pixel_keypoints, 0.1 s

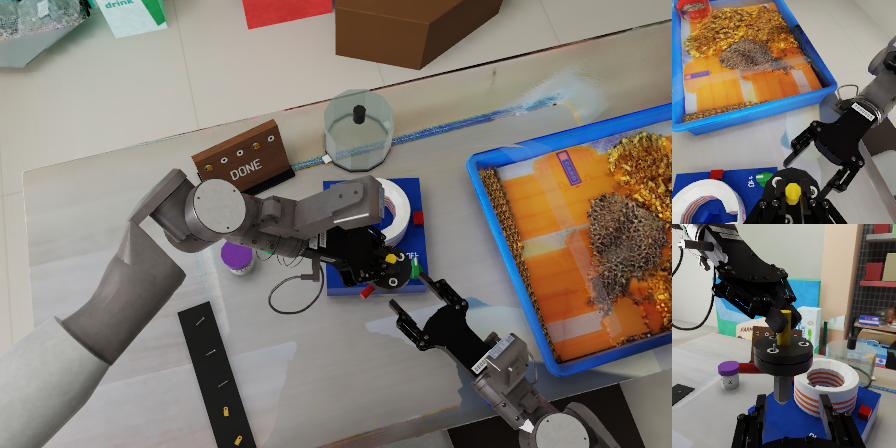R 105 98 863, -68 -68 27, 74 -63 24, 50. L 71 47 803, 82 25 52, -4 92 -38, 13. Camera 985, 0 -36 -93

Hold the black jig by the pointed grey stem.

R634701501552631500590579501 L478519497555564500556542493
